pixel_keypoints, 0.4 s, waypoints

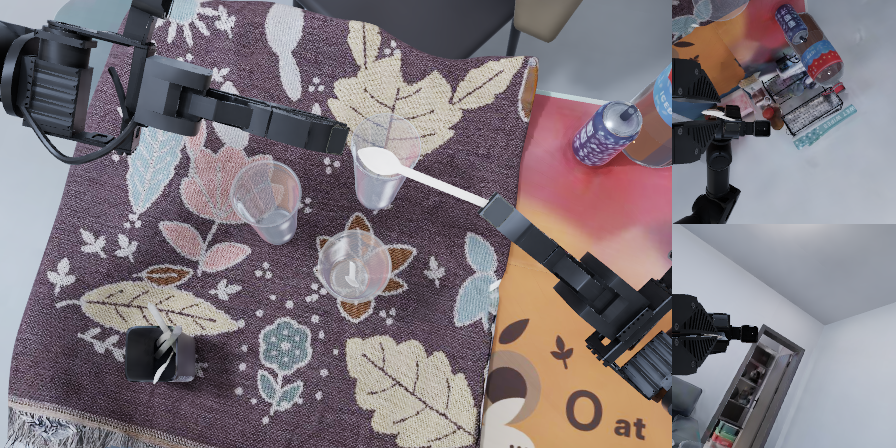R 159 -13 632, -78 -59 -21, -4 -29 96, 1. L -4 -83 602, 95 23 21, 14 30 -95, 17. Camera 923, 0 -25 -97

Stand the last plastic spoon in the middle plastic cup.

R724538447610469503613461494 L311415428435496510418473506
